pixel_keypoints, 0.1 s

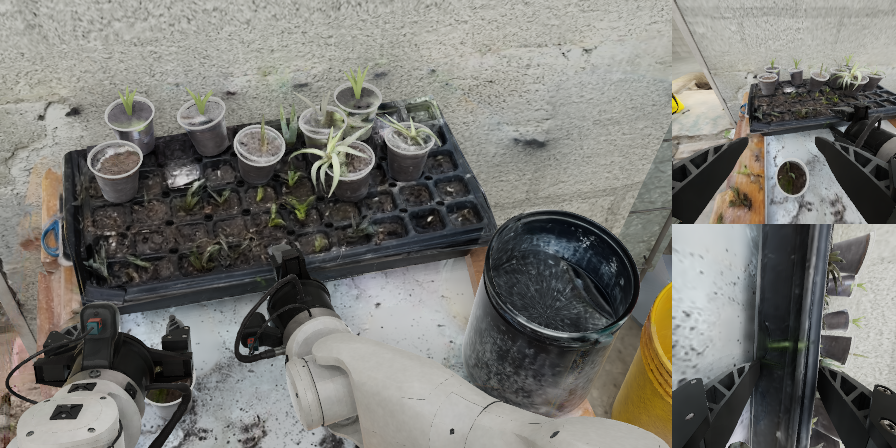R -68 58 1093, -31 -45 84, -11 -86 -50, 57. L -219 111 871, -5 -33 94, 100 -3 4, 82. Camera 951, 2 -63 -78

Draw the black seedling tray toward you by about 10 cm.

R472659490448602482444568500 L271742500345653500246657500
